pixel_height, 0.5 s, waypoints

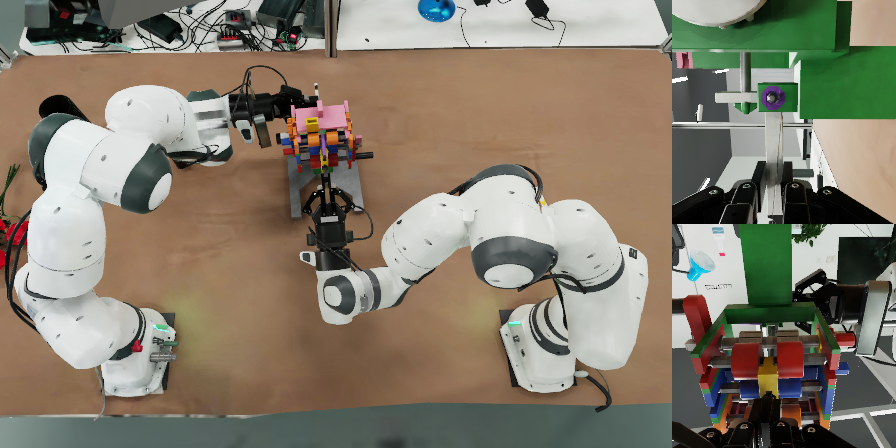R -28 924 515, -9 -37 93, -100 -1 -10, 11. L -63 933 754, 99 2 12, -2 100 -1, 14. Camera 1172, 0 92 39, 100 0 0

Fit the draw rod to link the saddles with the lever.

R325177248497499530489 L314103240500500500487
